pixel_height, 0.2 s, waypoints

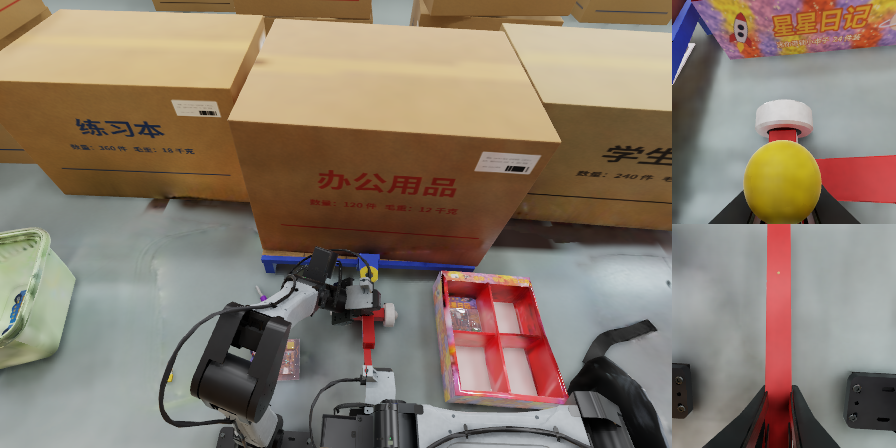R 79 756 102, -1 96 27, 100 1 -1, 16. L 86 783 350, 78 63 7, -3 15 -99, 19. Camera 863, 1 79 62, 100 -1 0

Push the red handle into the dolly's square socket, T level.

R371420102503504499484 L368308080501501500481
